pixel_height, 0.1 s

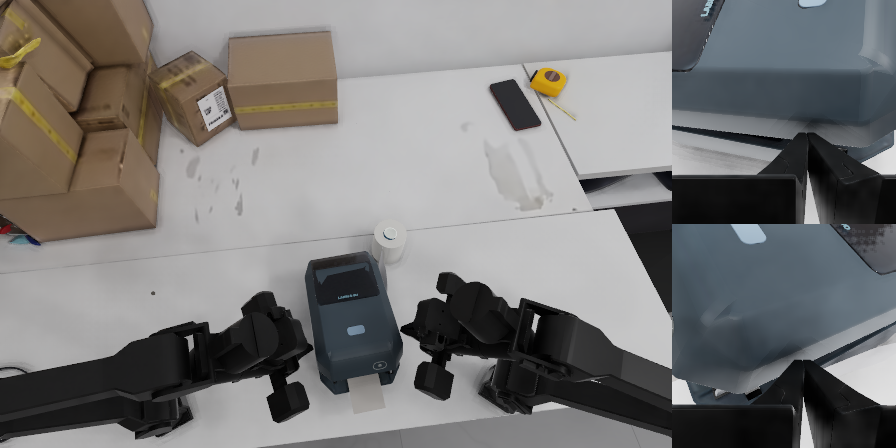R 116 695 175, -67 71 24, 32 -2 95, 0. L -54 699 146, 65 72 25, 36 -1 -93, 0. Camera 851, 0 88 48, 100 1 0

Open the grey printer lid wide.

R407326169500501502500 L306343166501499499500
